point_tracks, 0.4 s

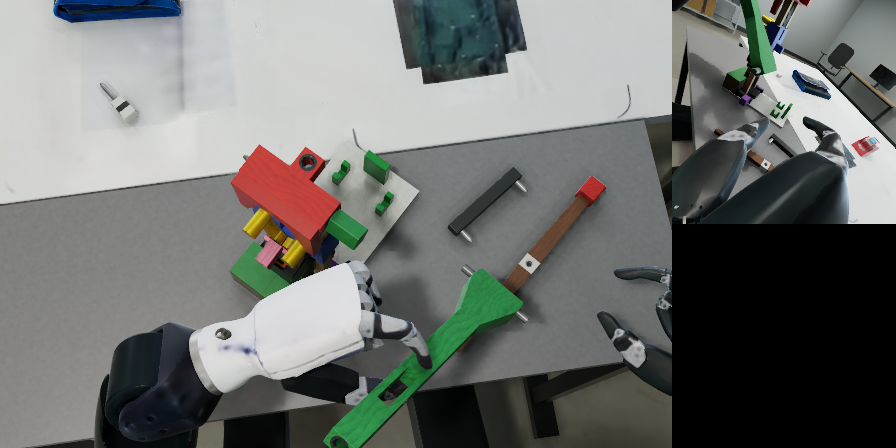R 258 69 856, -89 -37 27, 29 -92 -27, 36, tips 20 90 173, 22 144 191, 2 93 123, -16 98 125, -34 101 121. L 67 116 723, 89 40 19, 44 -70 -57, 14, tips 11 94 168, 13 132 178, 20 94 118, 37 92 111, 53 94 119. Camera 1018, 0 -27 -96
0: (745.1, 350.4, 0.824)
1: (603.0, 324.9, 0.864)
2: (625.6, 271.1, 0.849)
3: (0.020, 0.090, 0.173)
4: (0.022, 0.144, 0.191)
5: (0.002, 0.093, 0.123)
6: (-0.016, 0.098, 0.125)
7: (-0.034, 0.101, 0.121)
10: (282.6, 313.6, 0.700)
11: (432.5, 359.2, 0.713)
12: (411.0, 385.9, 0.732)
13: (0.011, 0.094, 0.168)
14: (0.013, 0.132, 0.178)
15: (0.020, 0.094, 0.118)
16: (0.037, 0.092, 0.111)
17: (0.053, 0.094, 0.119)

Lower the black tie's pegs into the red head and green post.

0: (746.0, 351.6, 0.824)
1: (603.1, 327.7, 0.865)
2: (627.6, 269.8, 0.848)
3: (0.020, 0.091, 0.173)
10: (275.5, 250.2, 0.652)
11: (425.0, 305.9, 0.683)
12: (410.1, 319.4, 0.696)
14: (0.013, 0.131, 0.178)
